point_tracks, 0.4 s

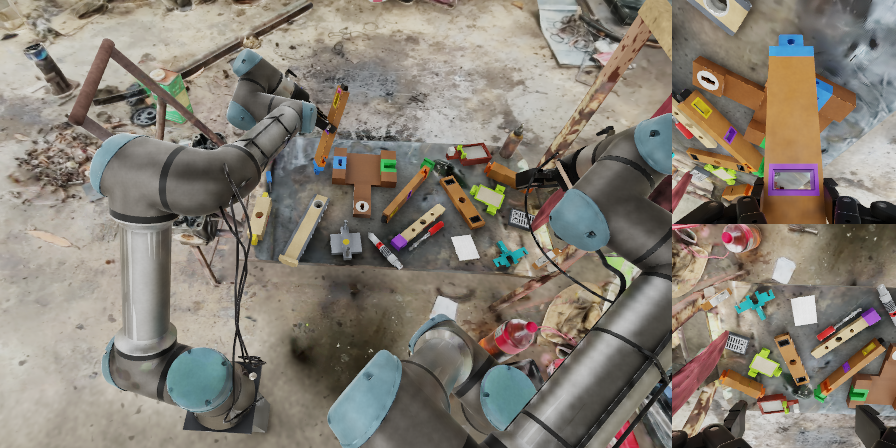R 421 -78 779, 1 7 100, -100 -2 1, 88. L -19 -302 1159, 70 35 63, -31 -64 70, 49. Camera 1015, 2 -54 -84
0: (577.8, 173.9, 0.659)
1: (567.5, 186.3, 0.778)
2: (514.8, 185.2, 0.779)
10: (300.2, 103.5, 1.084)
11: (326.6, 120.0, 1.183)
12: (333.3, 130.4, 1.135)

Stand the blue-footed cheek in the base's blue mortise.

10: (302.5, 106.1, 1.106)
11: (339.8, 117.6, 1.153)
12: (339.3, 124.3, 1.138)
